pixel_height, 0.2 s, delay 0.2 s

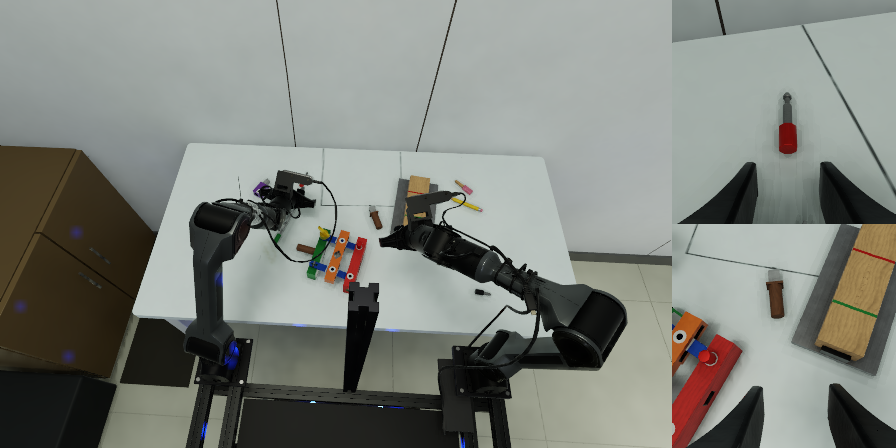R 163 824 445, -12 82 56, 98 0 20, 37. L -130 971 674, 23 58 78, 96 0 -28, 35. Camera 1016, -1 87 49, 100 1 0

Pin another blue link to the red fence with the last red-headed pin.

R407232191500500500501 L297188041500500499501
